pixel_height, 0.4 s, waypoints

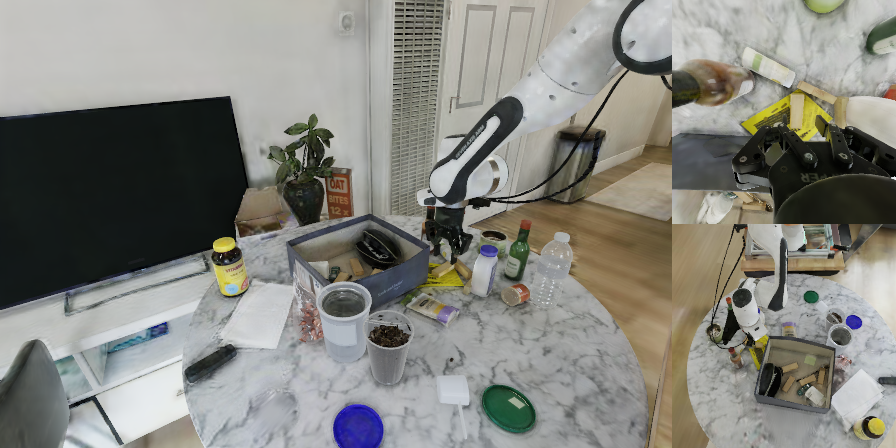R 290 519 797, 0 100 -1, 60 -1 -80, 54. Camera 577, -2 45 89, 100 5 0

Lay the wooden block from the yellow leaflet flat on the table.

R443268018500499500499
